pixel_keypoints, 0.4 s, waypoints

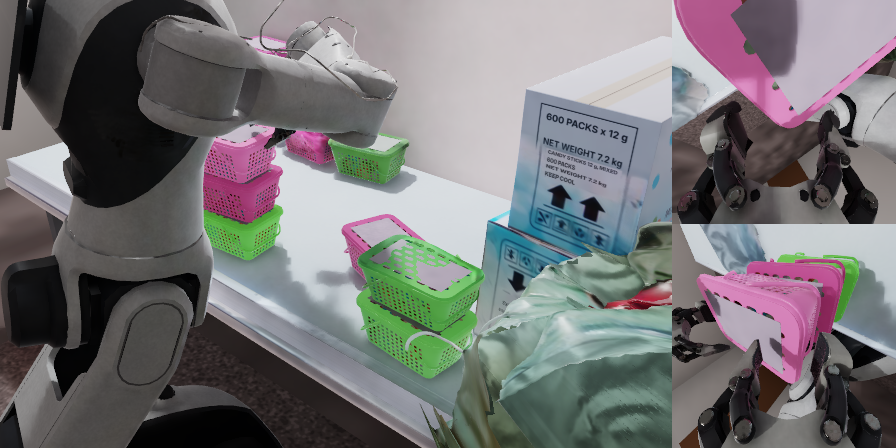R -157 -192 1463, -48 54 69, 66 74 -11, 59. L -341 -213 1514, 26 96 10, 39 -1 -92, 81. Camera 833, -1 -87 -49

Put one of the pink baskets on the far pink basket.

R443309509409345508431381509 L339281490359356493351365489
